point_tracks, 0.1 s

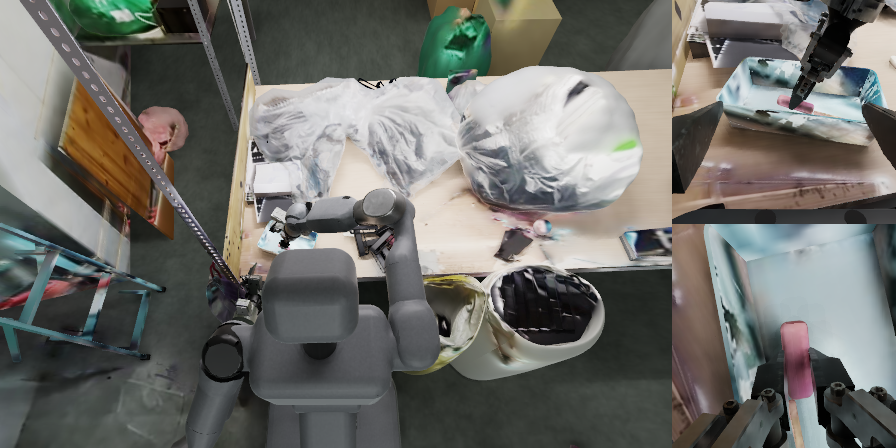R -212 89 1458, -31 38 87, 42 -77 48, 18. L -247 151 1314, 16 -68 71, 99 12 -11, 88. Camera 1339, -2 -51 -86
0: (289.5, 235.6, 1.354)
1: (281.4, 249.8, 1.449)
2: (285.9, 242.4, 1.467)
10: (257.7, 292.2, 1.229)
11: (282.6, 267.3, 1.308)
12: (254.0, 263.3, 1.320)

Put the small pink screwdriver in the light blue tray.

0: (289.6, 236.2, 1.361)
1: (282.5, 248.3, 1.461)
2: (284.9, 244.4, 1.470)
10: (257.8, 292.2, 1.229)
11: (282.7, 267.4, 1.308)
12: (254.0, 263.3, 1.320)
